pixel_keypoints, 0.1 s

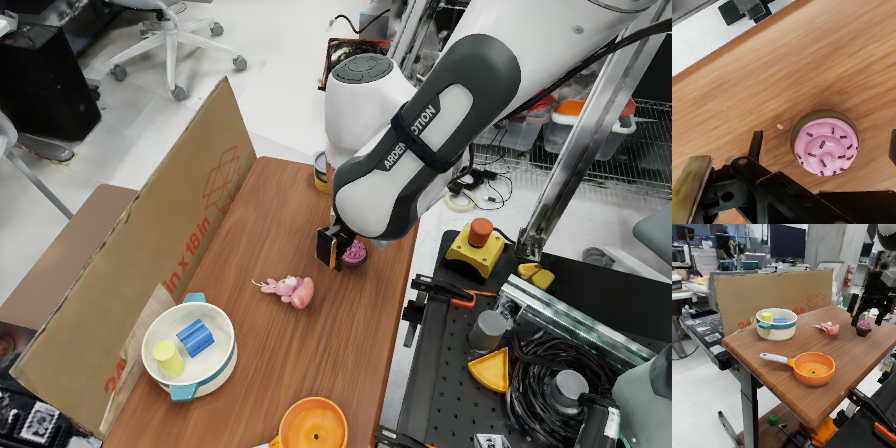R 32 46 806, 1 64 77, -69 56 -45, 88. Camera 683, 0 -64 -77

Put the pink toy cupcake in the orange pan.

R520470507532525495504561517
